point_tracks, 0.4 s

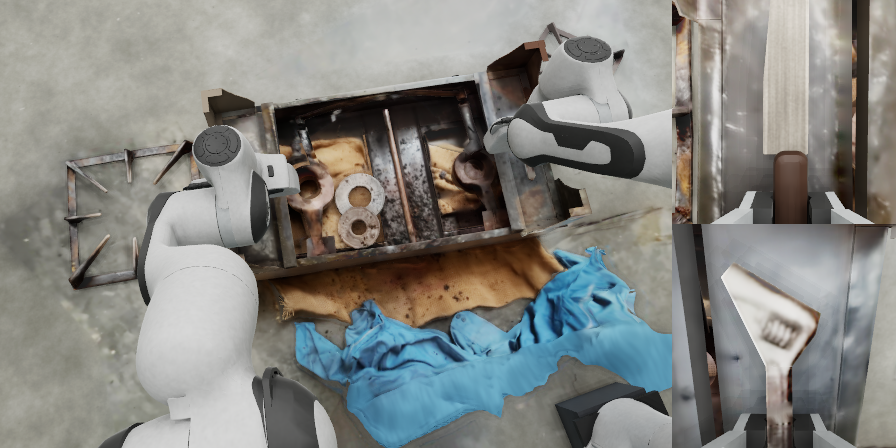R 394 -150 994, 3 42 91, 99 -15 4, 13. L -169 -52 967, 0 21 98, 99 -15 3, 18. Camera 1062, 0 -21 -98
0: (548.6, 114.6, 0.885)
1: (519.3, 152.2, 0.994)
2: (535.0, 149.9, 0.995)
10: (239.6, 179.8, 0.849)
11: (260.8, 196.6, 0.967)
12: (242.2, 199.4, 0.966)

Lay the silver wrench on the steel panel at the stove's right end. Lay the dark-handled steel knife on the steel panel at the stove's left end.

0: (546.3, 116.0, 0.894)
1: (520.6, 152.6, 1.003)
2: (530.0, 151.1, 1.003)
10: (241.3, 181.5, 0.862)
11: (257.3, 198.4, 0.980)
12: (247.5, 199.9, 0.979)
